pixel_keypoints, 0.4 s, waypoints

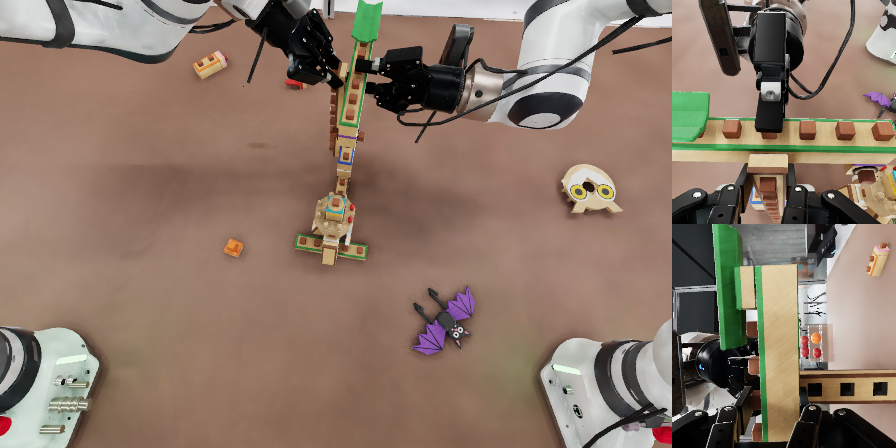R 44 -256 637, -99 -17 3, -4 37 93, 43. L 1 -262 642, 68 38 63, -17 91 -37, 32. Camera 790, 3 -37 -93

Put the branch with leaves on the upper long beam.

R588297495520273522520288465 L456206494506286502508273485
